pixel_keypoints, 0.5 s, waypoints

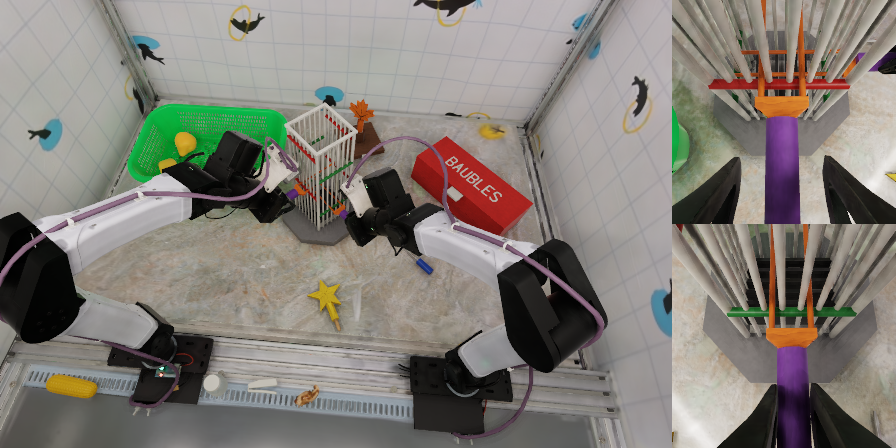R 36 -10 858, -44 -4 90, 77 -54 35, 18. L -112 -53 818, 48 5 87, 63 67 -39, 46. Camera 829, 2 -52 -85

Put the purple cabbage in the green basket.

R544496499511494502518488495 L409454499456477502439450498
